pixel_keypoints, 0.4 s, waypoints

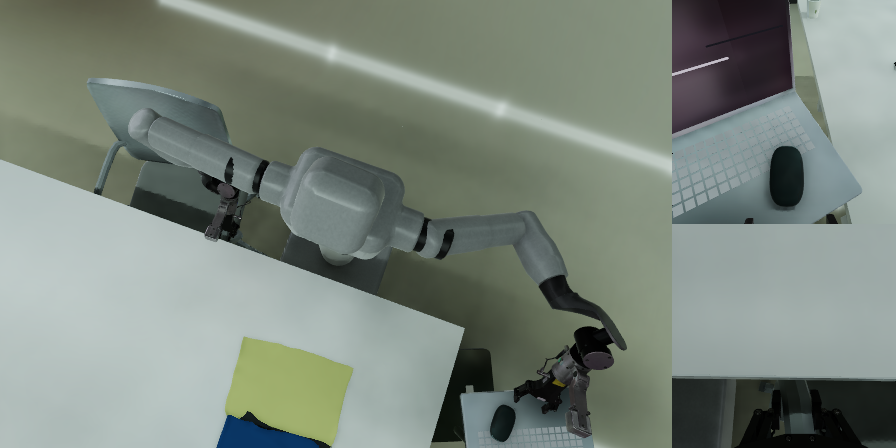R -405 41 1462, -27 68 69, -94 -34 -3, 28. L 512 467 1046, -26 76 59, -93 -36 6, 70. Camera 1367, 0 -17 -99

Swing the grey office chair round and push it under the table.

R393484499401524499379512498 L721730500677755501712777500
